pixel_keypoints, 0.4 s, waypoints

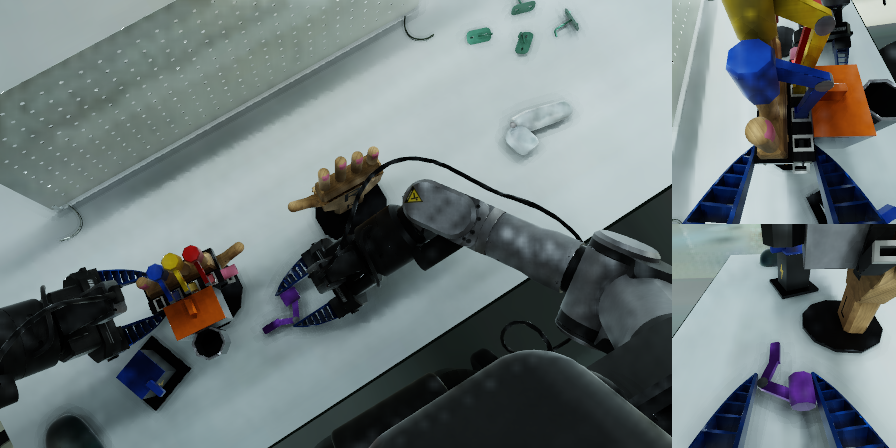R -69 132 1027, -77 55 33, -52 -84 18, 54. L -263 104 903, 65 -20 73, 44 89 -15, 54. Camera 1055, 0 -20 -98

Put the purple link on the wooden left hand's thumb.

R486523310452607372429543369 L235649500325641501306579499
